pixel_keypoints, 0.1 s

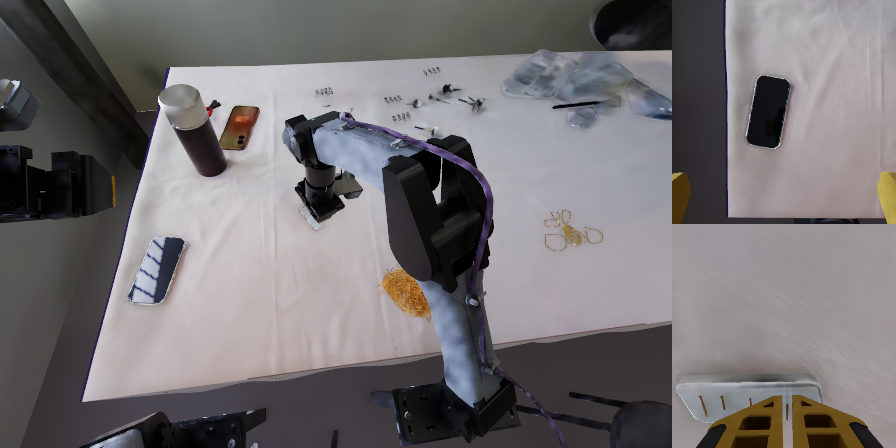R -39 -22 656, -6 50 86, 54 74 -39, 1. L -318 -29 314, -11 7 99, 99 -9 11, 93. Camera 584, 6 -51 -86

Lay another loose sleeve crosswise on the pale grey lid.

R483438494481484492485490496 L103419499274455500160467499
